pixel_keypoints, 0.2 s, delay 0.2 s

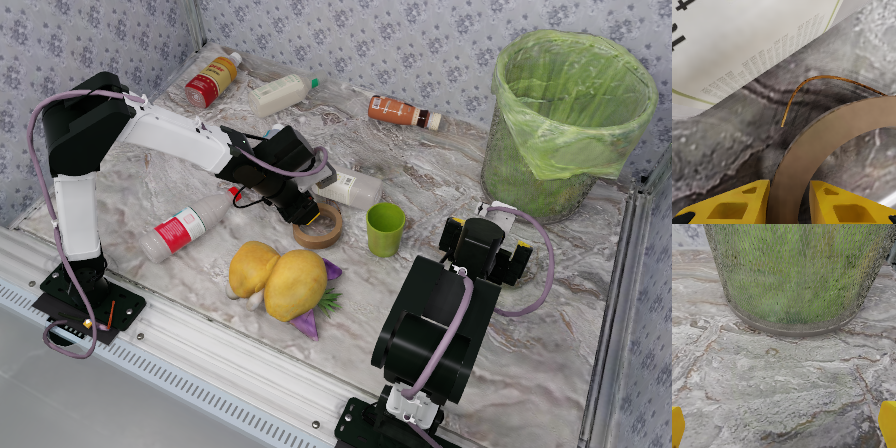R 276 22 961, 47 -40 79, 87 38 -32, 93. L -56 -29 1089, 44 33 83, 52 66 -54, 17. Camera 878, -1 -60 -80

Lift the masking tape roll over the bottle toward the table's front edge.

R635565500 L438450503471487509466477500
